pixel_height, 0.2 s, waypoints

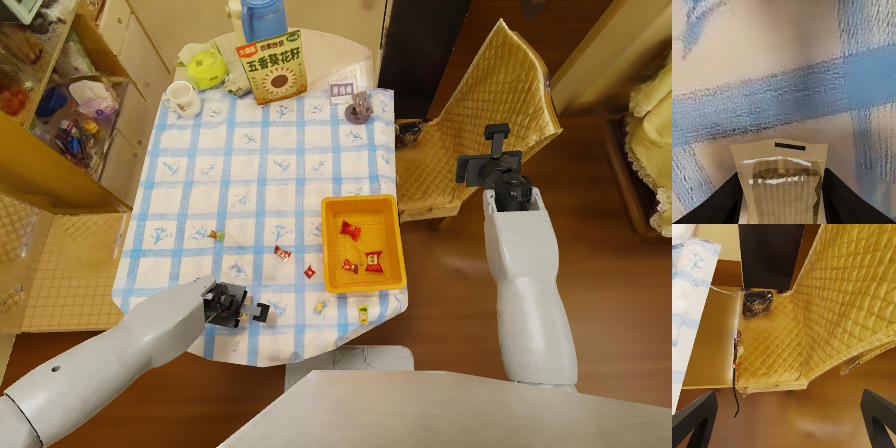R 353 693 439, 10 61 79, 99 -15 -1, 89. L -266 919 108, 0 100 -2, -21 -2 -98, 47. Base. Head 0 69. Camera 932, 0 93 36, 100 0 0

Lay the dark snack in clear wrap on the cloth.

R481158239 L236309016500501500515 B500500500 E500500
